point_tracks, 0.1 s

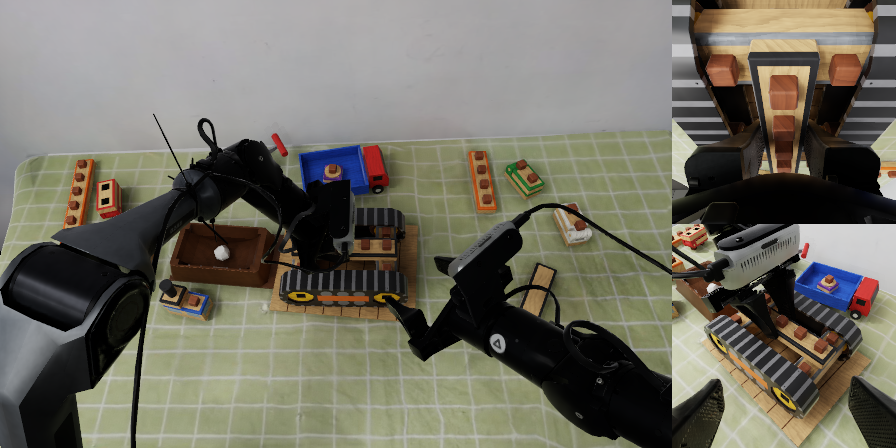R 102 74 597, -53 -27 81, 76 -57 31, 77. L 8 35 742, 56 47 69, 4 -84 54, 31. Camera 711, -5 -54 -84
0: (497.9, 328.3, 0.501)
1: (390.7, 309.9, 0.582)
2: (447.1, 261.6, 0.612)
10: (292.3, 207.8, 0.660)
11: (341.9, 232.4, 0.756)
12: (340.6, 261.7, 0.728)

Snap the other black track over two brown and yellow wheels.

0: (498.2, 328.3, 0.501)
1: (390.8, 310.2, 0.582)
2: (447.4, 261.6, 0.613)
10: (292.3, 207.9, 0.660)
11: (341.8, 235.4, 0.753)
12: (340.8, 258.6, 0.731)
